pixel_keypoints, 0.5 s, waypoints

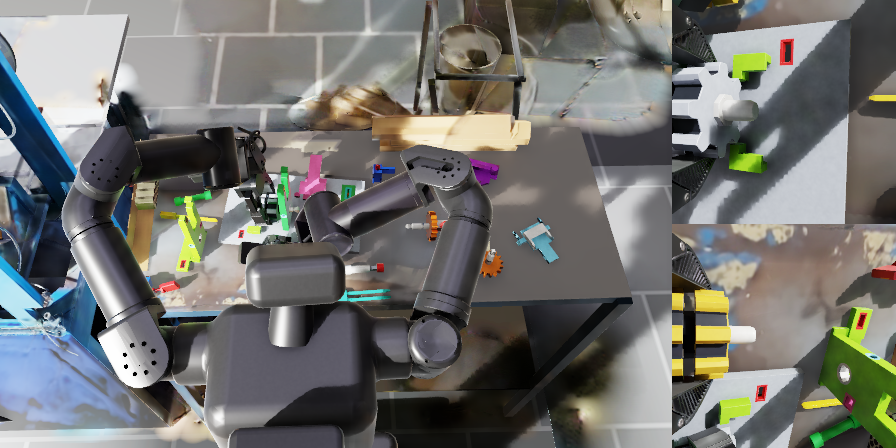R -174 94 1409, -47 10 88, 8 -98 15, 74. L -166 -32 1461, 24 53 81, 8 -84 53, 74. Camera 1276, 0 -52 -85

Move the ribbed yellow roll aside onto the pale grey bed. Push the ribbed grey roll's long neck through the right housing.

R448555500427583501431533499 L416437498434460496429500502
